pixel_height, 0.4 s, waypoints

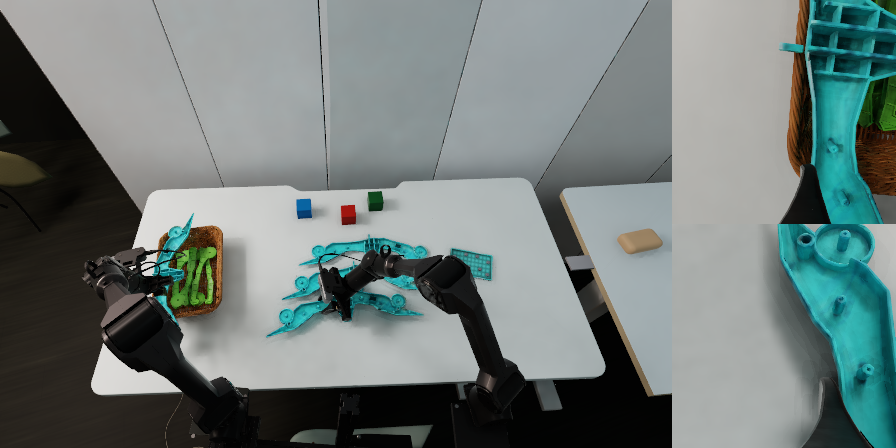R -51 1067 429, -63 75 -20, -24 6 97, 37. L -508 946 415, 1 98 19, 97 -5 24, 53. Camera 1095, -1 83 56, 100 2 0

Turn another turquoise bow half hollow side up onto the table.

R325306026499500499463 L152294148500500500499
